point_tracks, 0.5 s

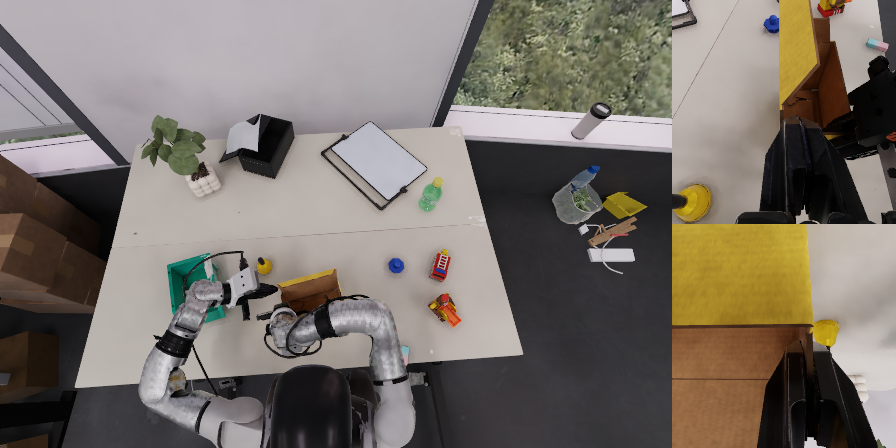R -133 214 882, -13 -9 99, -96 24 -10, 2. L -153 160 827, 80 6 60, 26 87 -43, 0. Camera 1002, 0 -43 -90
0: (283.6, 324.1, 0.764)
1: (289.1, 305.3, 0.883)
2: (280.6, 307.6, 0.881)
10: (224.0, 292.9, 0.755)
11: (273.9, 293.9, 0.822)
12: (272.4, 286.1, 0.831)

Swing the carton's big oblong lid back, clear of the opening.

0: (282.4, 324.4, 0.764)
1: (287.1, 305.8, 0.884)
2: (279.6, 308.1, 0.882)
10: (234.8, 274.9, 0.791)
11: (281.3, 277.8, 0.860)
12: (279.8, 270.6, 0.869)
